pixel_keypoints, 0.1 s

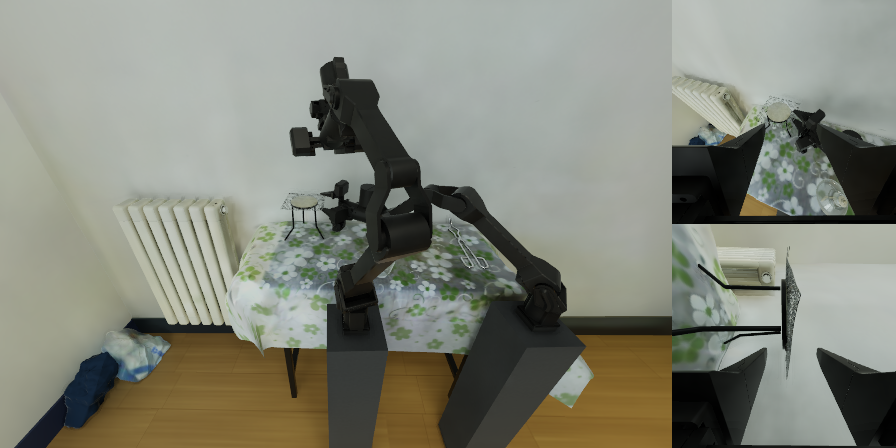R -47 -83 911, -87 -29 40, 5 -86 -51, 57. L -31 -192 654, -25 10 96, 95 -14 26, 60. Camera 520, 0 -87 -49

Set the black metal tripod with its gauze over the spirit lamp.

R512479507484477503485453510 L500362500503392500474394500
